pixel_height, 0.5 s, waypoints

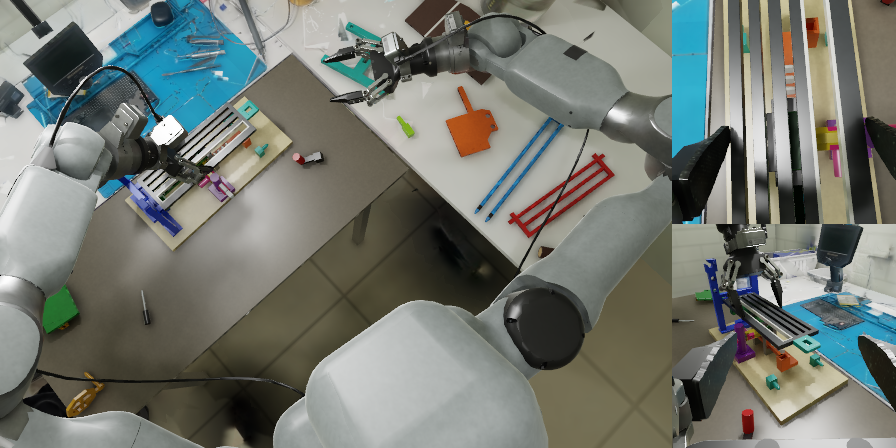R -11 860 506, -97 17 -15, -15 0 99, 80. L -275 970 406, 35 87 35, 71 1 -71, 84. Camera 1074, 0 96 26, 100 0 0

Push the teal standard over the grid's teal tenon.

R330080214500500500501 L194158103500499501459
